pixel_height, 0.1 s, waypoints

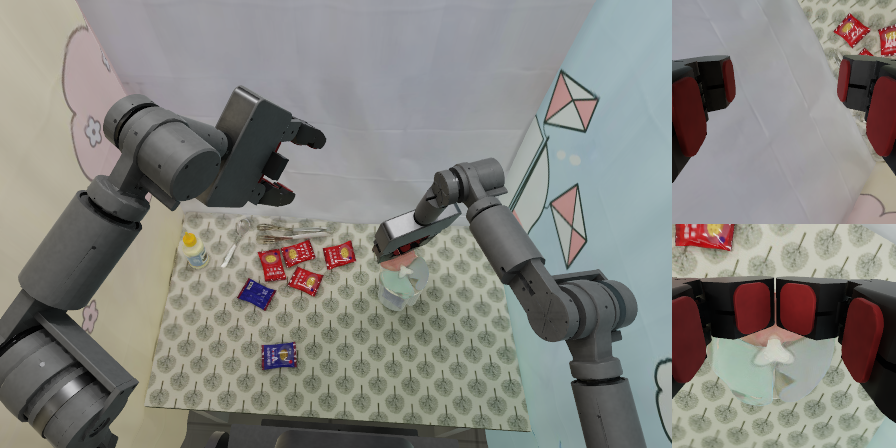R 171 1092 530, -6 98 20, 92 -3 38, 2. L -70 726 542, 32 82 48, -54 57 -62, 106. Camera 1261, 0 87 49, 100 0 0

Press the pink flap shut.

R396250165499499499498 L302167536500500500500
